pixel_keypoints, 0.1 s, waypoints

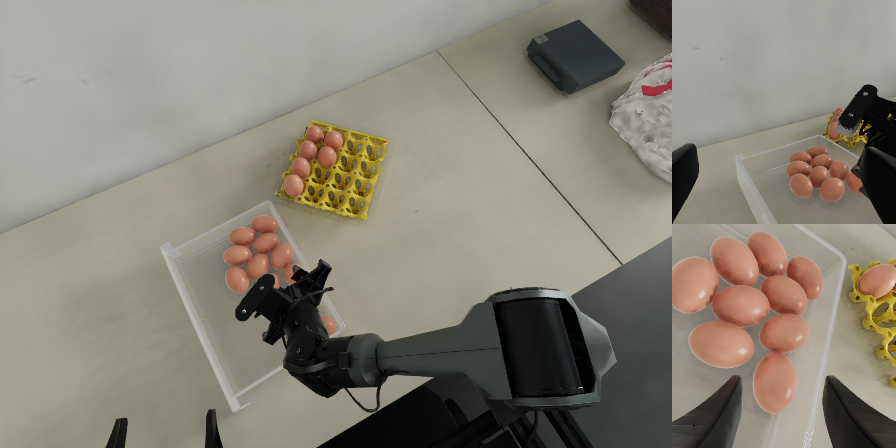R -84 107 662, -26 -32 91, 61 -79 -10, 48. L -210 250 449, -8 -91 40, 99 -3 12, 99. Camera 755, -1 -39 -92

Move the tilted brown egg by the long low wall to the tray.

R468644505448607506468568503 L320913500381793499281808499
